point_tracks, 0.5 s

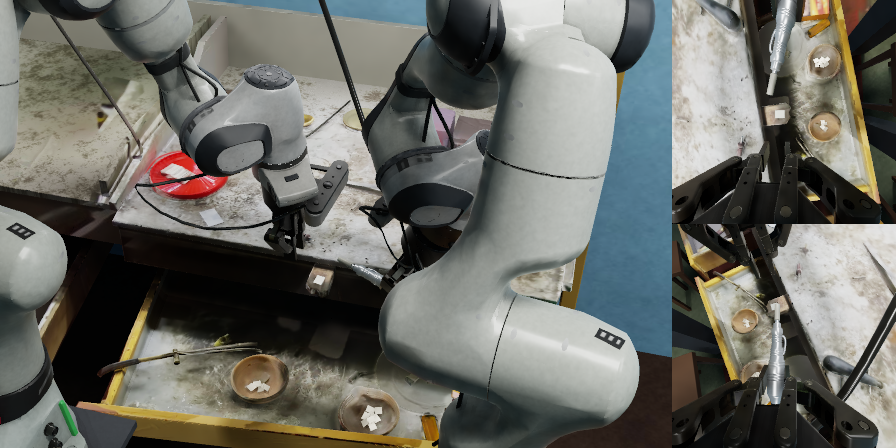R 92 100 1484, -34 55 76, 60 -50 63, 25. L -70 40 1548, 6 71 70, -40 66 -64, 25. Camera 1025, 0 -79 -61
0: (424.1, 246.2, 1.393)
1: (385.5, 294.0, 1.470)
2: (401.3, 278.7, 1.498)
10: (286.8, 195.1, 1.464)
11: (288.2, 257.2, 1.534)
12: (299.8, 238.8, 1.562)

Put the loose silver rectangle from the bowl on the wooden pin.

0: (385.9, 248.4, 1.360)
1: (360.2, 290.4, 1.453)
2: (370.2, 285.2, 1.462)
10: (226.9, 162.3, 1.445)
11: (230.3, 232.8, 1.499)
12: (248.3, 214.1, 1.535)
